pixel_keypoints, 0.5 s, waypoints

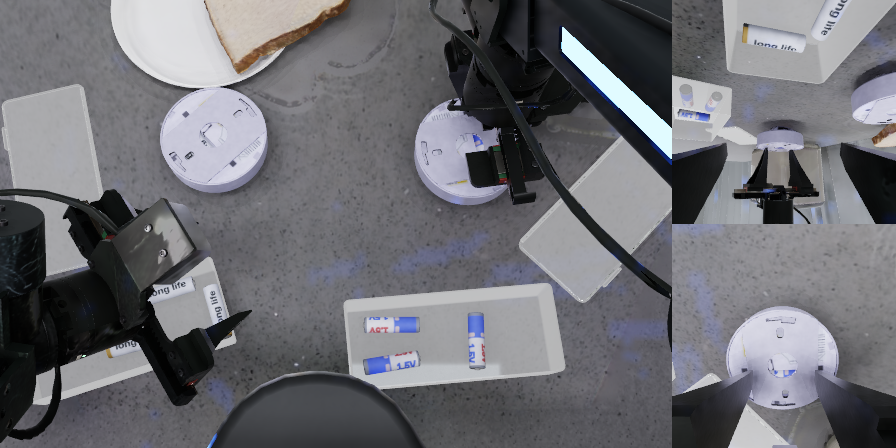R 127 -75 715, 1 30 95, -14 -94 30, 54. L -100 39 640, 66 -21 72, -54 -80 26, 83. Camera 719, 0 -30 -95

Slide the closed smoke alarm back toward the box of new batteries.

R707249506684399507667304503 L240641500346499499406652500
